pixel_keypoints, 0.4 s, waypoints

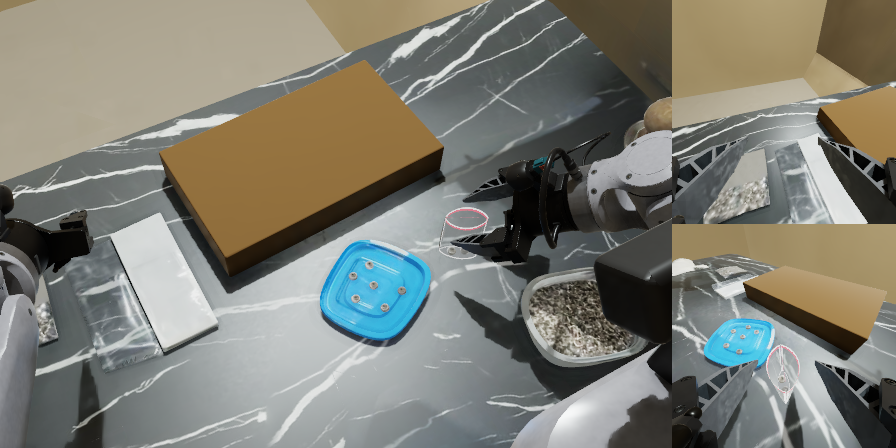R 164 -5 940, -75 13 65, 32 -79 53, 67. L -329 2 811, -16 -33 93, 98 -15 12, 83. Camera 853, 0 -56 -83

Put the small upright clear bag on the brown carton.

R710478507619521518628478496
